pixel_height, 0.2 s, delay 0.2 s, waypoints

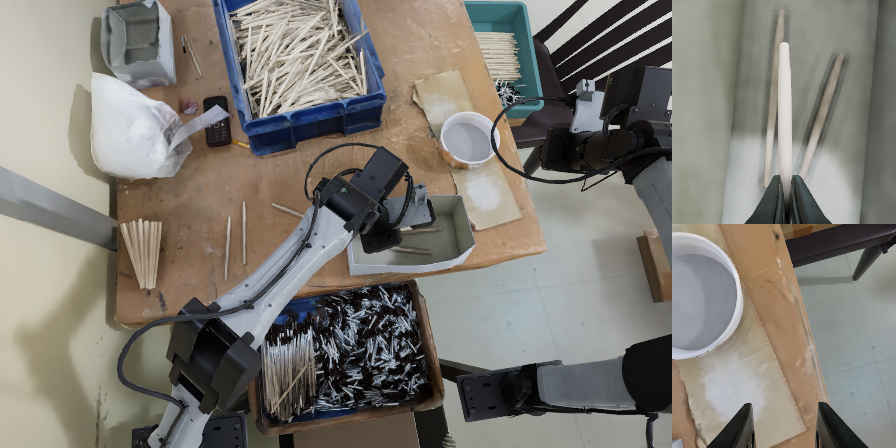R 388 593 317, 5 89 45, 99 1 -11, 31. L 103 682 196, 44 89 6, 21 -4 -98, 6. Camera 760, 0 96 29, 100 0 0

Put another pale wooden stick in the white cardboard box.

R551153167499499500501 L396234057504510495494
